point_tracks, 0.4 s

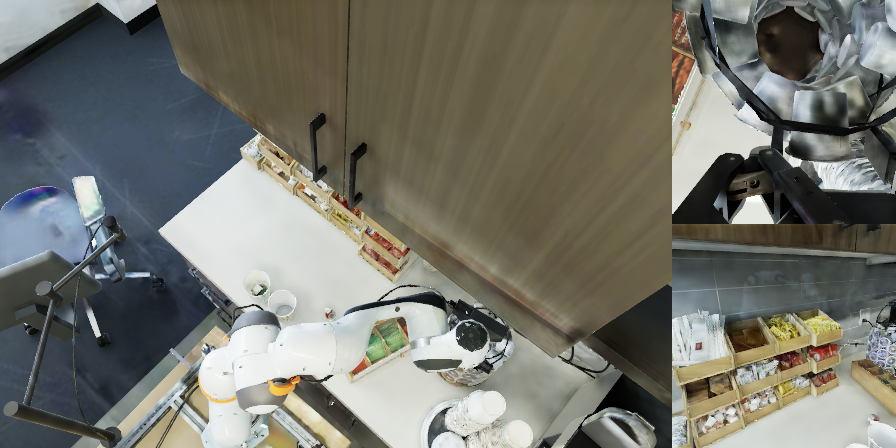R 354 373 1470, 18 38 91, 80 47 -36, 63. Camera 1722, 0 -46 -89
0: (467.0, 353.0, 1.361)
1: (452.0, 351.8, 1.485)
2: (478.9, 368.9, 1.455)

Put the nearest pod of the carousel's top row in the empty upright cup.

0: (465.9, 353.1, 1.361)
1: (450.9, 351.7, 1.484)
2: (477.9, 368.9, 1.454)
